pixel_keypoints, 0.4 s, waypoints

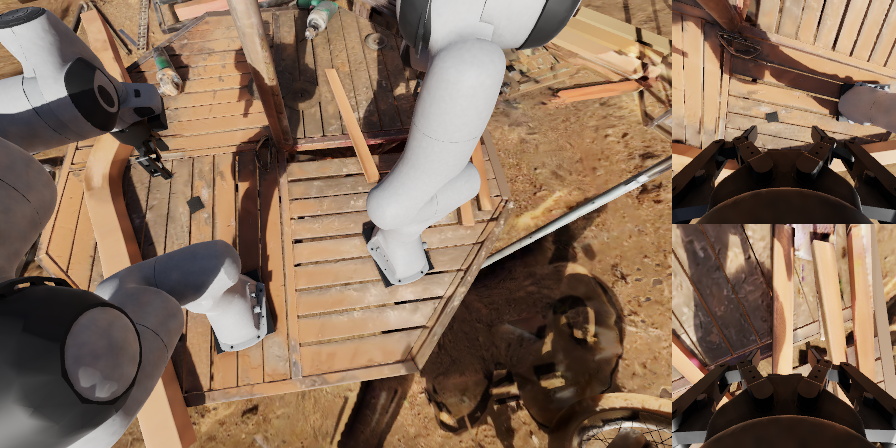R 341 -435 957, 2 33 94, 96 26 -11, 75. L -428 -156 656, 1 38 93, 36 86 -36, 85. Camera 864, 0 -35 -94

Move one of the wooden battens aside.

R604283492580322492603329493
